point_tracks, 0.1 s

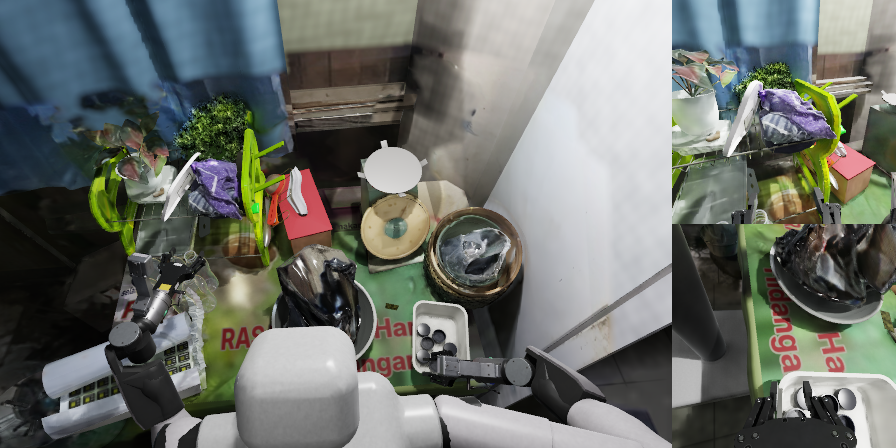R 247 381 1092, -67 20 72, 11 -92 37, 30. L -385 78 1055, 17 -66 73, 98 14 -10, 70. Camera 1239, -2 -55 -83
0: (469.2, 369.4, 1.006)
1: (428.4, 377.2, 1.083)
2: (429.0, 357.3, 1.102)
10: (164.0, 290.7, 0.967)
11: (203.1, 257.0, 1.050)
12: (169.8, 251.8, 1.060)

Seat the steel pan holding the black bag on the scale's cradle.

0: (465.1, 364.9, 1.009)
1: (423.1, 370.9, 1.084)
2: (424.8, 351.2, 1.102)
